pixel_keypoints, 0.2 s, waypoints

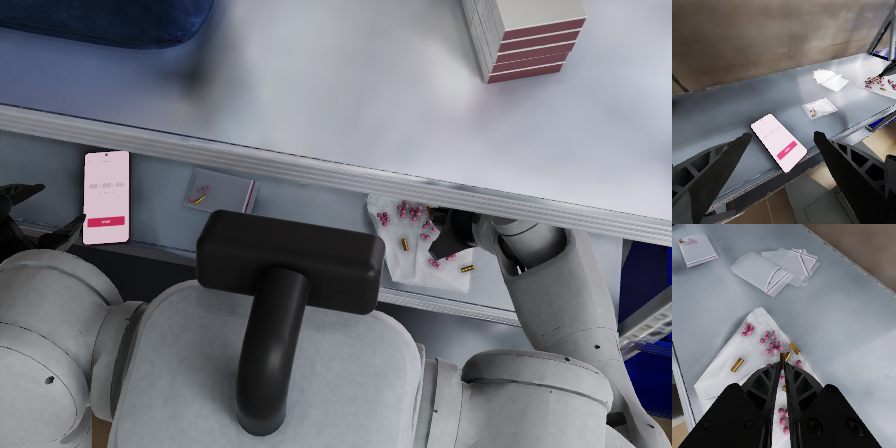R 152 -17 1283, -39 -10 91, 71 -66 23, 6. L -390 -29 1171, 46 -42 78, 82 54 -19, 82. Camera 1232, 0 -34 -94

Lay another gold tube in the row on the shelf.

R667539488624521493636511491
